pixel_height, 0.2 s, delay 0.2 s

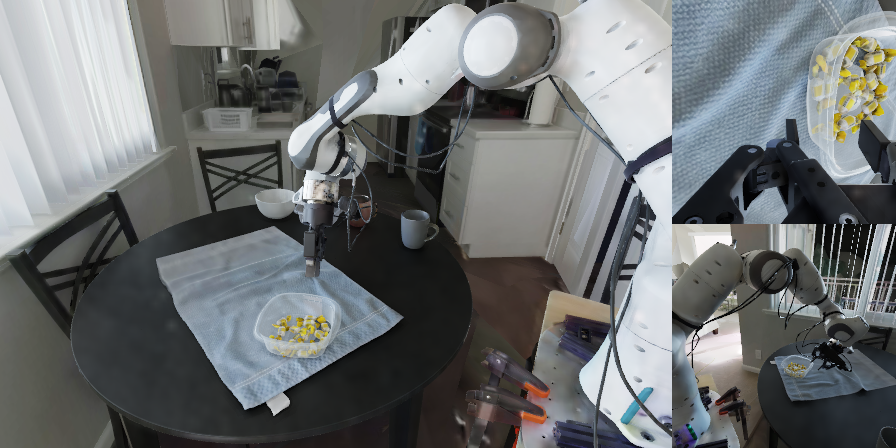R -54 468 730, -9 85 -52, -16 -53 -83, 48. Camera 567, 0 42 91, 100 0 0

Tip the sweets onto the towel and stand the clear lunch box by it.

R311272102498499502501
